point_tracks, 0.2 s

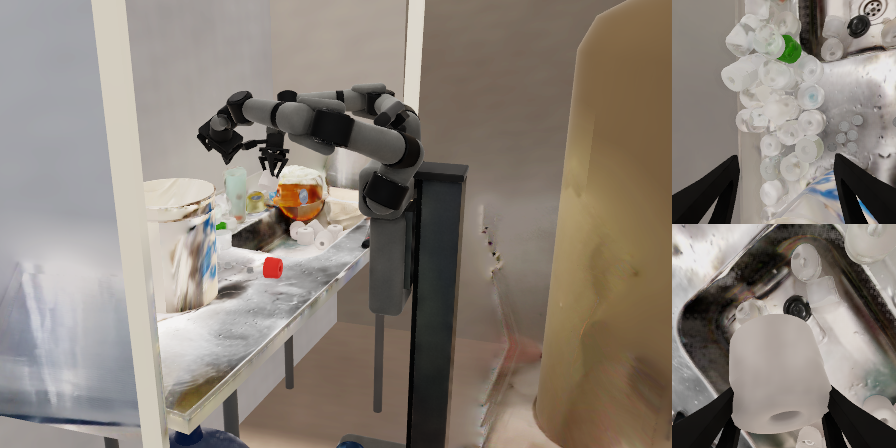R -205 -151 2185, -10 99 4, -48 -9 88, 47. L -314 -187 1844, -19 52 83, 79 58 -18, 60. Base. Camera 796, 0 -94 -34
0: (275.2, 138.8, 2.180)
1: (275.8, 176.8, 2.156)
2: (267.5, 176.2, 2.215)
10: (221.6, 125.9, 1.744)
11: (230.6, 162.9, 1.836)
12: (208.0, 146.0, 1.851)
base: (0.000, 0.000, 0.000)

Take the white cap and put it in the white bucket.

0: (274.1, 139.0, 2.168)
1: (272.9, 176.5, 2.143)
2: (266.7, 176.9, 2.189)
10: (228.0, 128.8, 1.759)
11: (237.0, 163.9, 1.856)
12: (213.3, 145.4, 1.868)
